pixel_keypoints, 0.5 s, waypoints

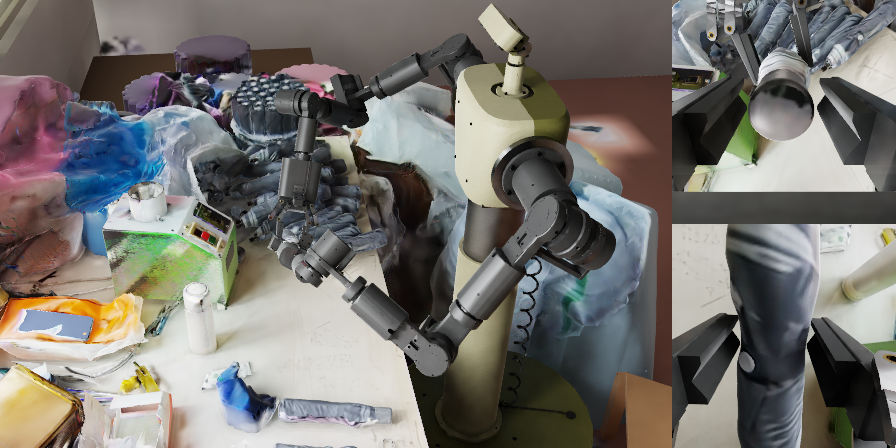R -111 43 1913, -15 99 5, -98 -14 -15, 47. L -97 59 1812, -14 -11 98, 89 43 17, 48. Camera 1315, 0 -83 -56

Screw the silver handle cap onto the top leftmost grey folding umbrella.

R463455499460528498451526500 L465561460478556463441539462
